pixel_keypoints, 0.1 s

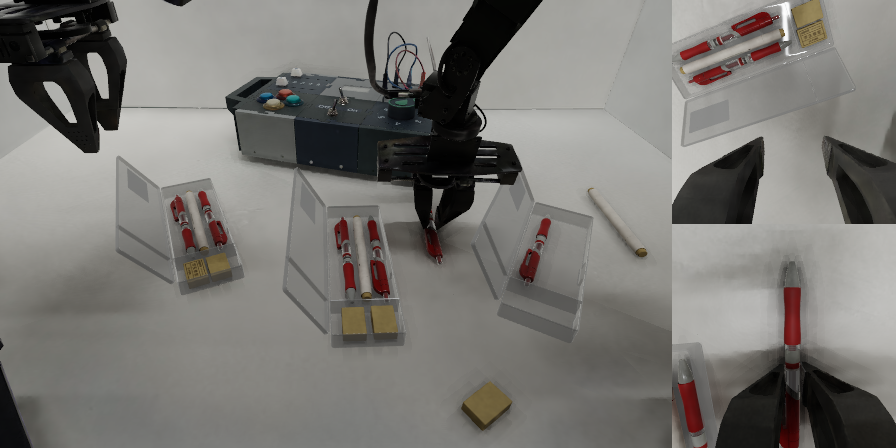R 122 -5 509, 1 67 75, 100 3 -4, 10. L -221 -94 364, 0 80 60, 4 60 -80, 39. Camera 312, 0 -81 -59

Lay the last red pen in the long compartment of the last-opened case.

R617353472589475477606476477 L200126500245365506272330496
